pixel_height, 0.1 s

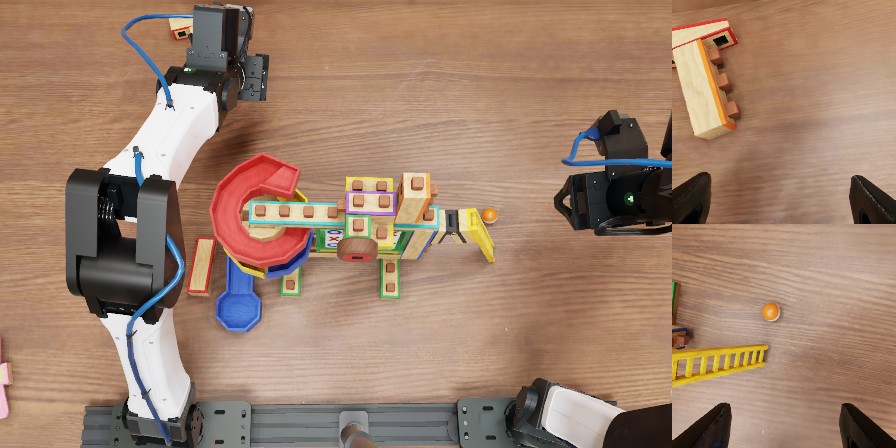R 332 694 258, -19 94 28, 97 14 17, 52. L -146 794 518, 2 77 64, 99 6 -10, 66. Camera 910, 2 95 31, 100 -2 0

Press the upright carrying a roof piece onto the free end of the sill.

R603204217497526491501 L218072086505472497501
